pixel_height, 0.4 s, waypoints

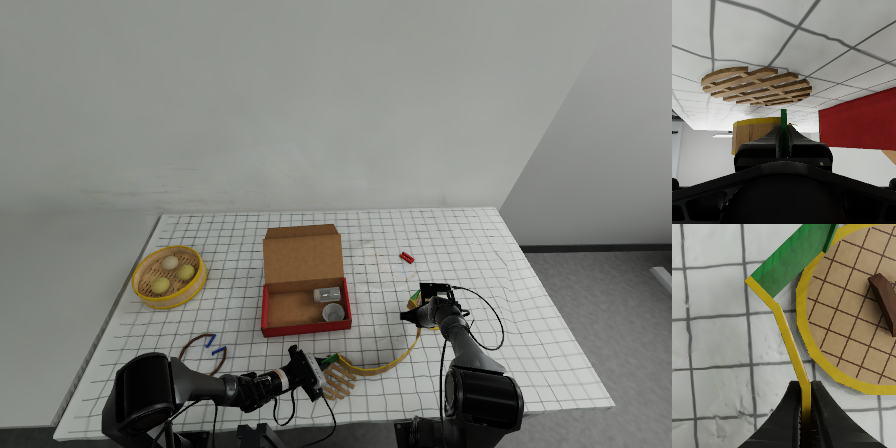R 269 846 403, 1 94 35, 100 0 -2, 3. L -15 852 274, 74 50 44, -50 -1 86, 5. Camera 910, 1 73 68, 100 -2 0

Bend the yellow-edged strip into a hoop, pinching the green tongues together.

R406336061499455500497 L320369058500542501495
